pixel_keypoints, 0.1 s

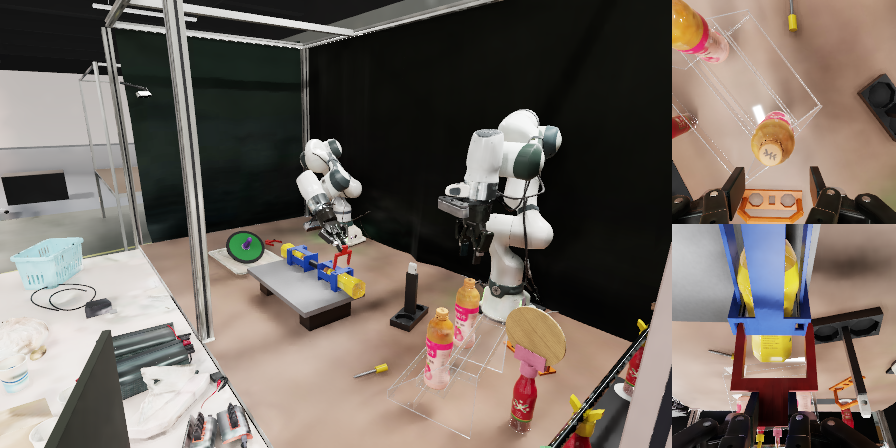R 25 87 1427, 45 82 -35, 78 -18 59, 26. L 385 94 1084, -3 95 30, -28 -29 91, 57. Camera 755, 0 -96 -28

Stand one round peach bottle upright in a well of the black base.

R493498493504537497508535486 L640489493626542496644558487
